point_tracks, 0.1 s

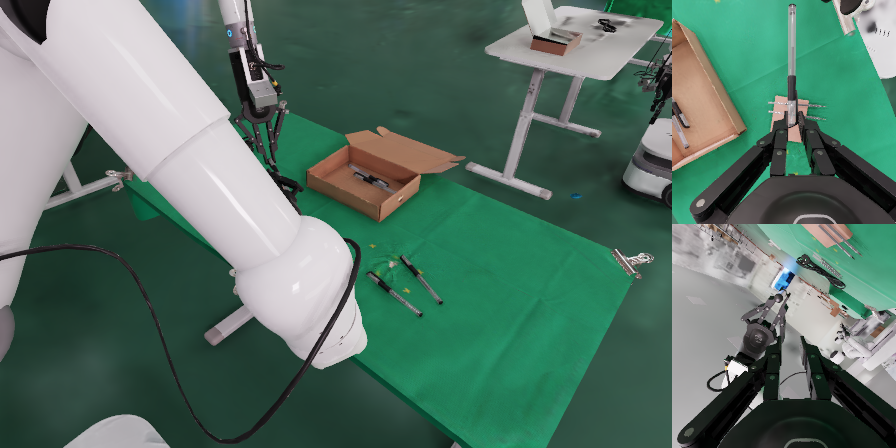R -146 -96 901, -32 -58 75, -78 61 14, 23. L -156 -154 1020, 16 91 38, -92 28 -28, 14. Camera 663, 0 -77 -63
0: (278.6, 209.8, 0.811)
1: (273.5, 171.1, 0.898)
2: (257.9, 184.0, 0.904)
10: (257.8, 106.7, 0.975)
11: (262.6, 160.2, 1.015)
12: (276.3, 156.8, 1.025)

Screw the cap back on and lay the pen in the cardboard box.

0: (299.0, 219.4, 0.788)
1: (288.0, 182.0, 0.878)
2: (277.2, 198.3, 0.888)
10: (274.1, 112.5, 1.002)
11: (286.7, 161.9, 1.052)
12: (294.0, 158.8, 1.058)
